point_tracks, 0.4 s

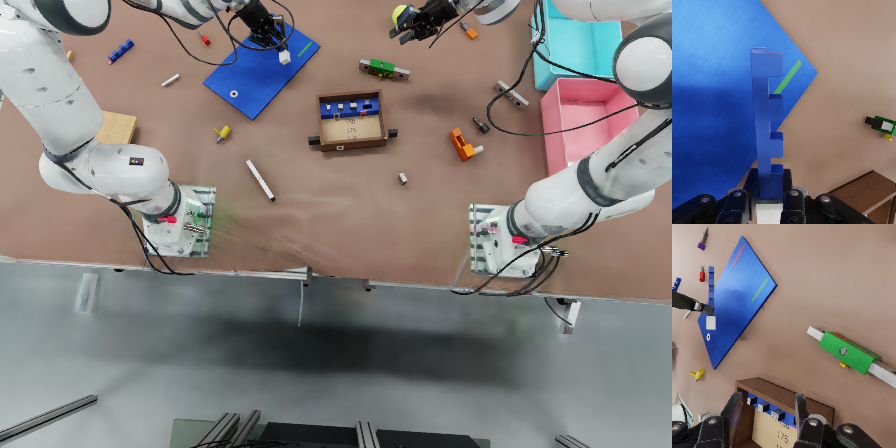R 181 -540 964, -68 14 72, 72 -3 69, 44. L -175 -571 1077, 49 31 82, 87 -17 -45, 20. Camera 1035, 0 -22 -98
0: (435.7, 12.9, 0.878)
1: (391.7, 33.4, 0.942)
2: (405.0, 41.3, 0.986)
10: (256.5, 17.1, 0.979)
11: (286.8, 44.8, 1.068)
12: (277.0, 49.9, 1.086)

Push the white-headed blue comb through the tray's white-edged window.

0: (415.7, 20.6, 0.912)
1: (373.5, 37.6, 0.970)
2: (385.9, 45.2, 1.017)
10: (277.1, 18.5, 0.978)
11: (306.4, 44.4, 1.065)
12: (301.6, 47.8, 1.076)
